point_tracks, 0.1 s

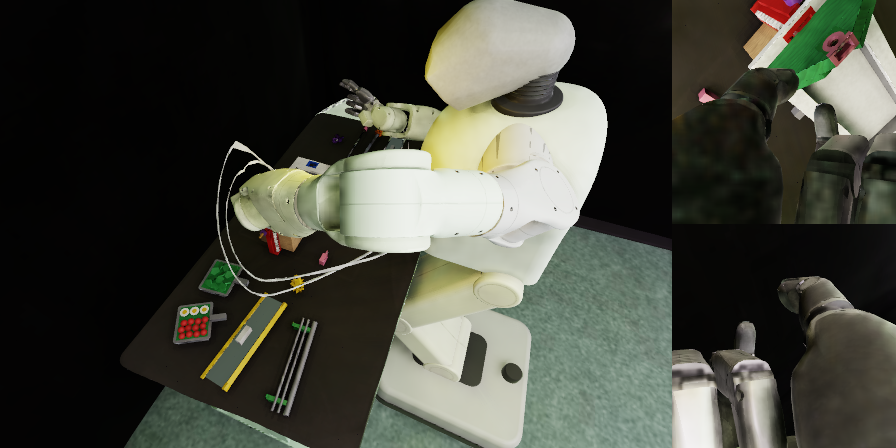R 24 -488 1220, -81 -52 -28, 24 13 -96, 31, tips -33 -76 200, -29 -113 199, -15 -76 100, 4 -80 92, 22 -87 79. L -145 -36 889, -43 36 83, 37 -77 52, 24, tips -33 88 194, -31 118 193, -12 79 98, 5 80 91, 24 86 80. Camera 863, 0 -65 -76
0: (369.8, 105.0, 1.253)
1: (341.0, 85.7, 1.245)
2: (344.9, 81.9, 1.196)
3: (-0.033, -0.076, 0.200)
4: (-0.029, -0.113, 0.199)
5: (-0.015, -0.076, 0.100)
6: (0.004, -0.080, 0.092)
7: (0.022, -0.087, 0.079)
10: (294.2, 189.1, 0.789)
11: (282.7, 203.4, 0.901)
12: (274.7, 216.4, 0.878)
13: (-0.033, 0.088, 0.194)
14: (-0.031, 0.118, 0.193)
15: (-0.012, 0.079, 0.098)
16: (0.005, 0.080, 0.091)
17: (0.024, 0.086, 0.080)

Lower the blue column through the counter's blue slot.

0: (369.8, 105.0, 1.253)
1: (340.9, 85.7, 1.246)
2: (345.0, 81.8, 1.195)
3: (-0.033, -0.077, 0.200)
4: (-0.029, -0.112, 0.199)
10: (285.3, 196.3, 0.765)
11: (273.0, 209.9, 0.875)
12: (266.5, 225.0, 0.852)
13: (-0.032, 0.088, 0.193)
14: (-0.031, 0.117, 0.192)
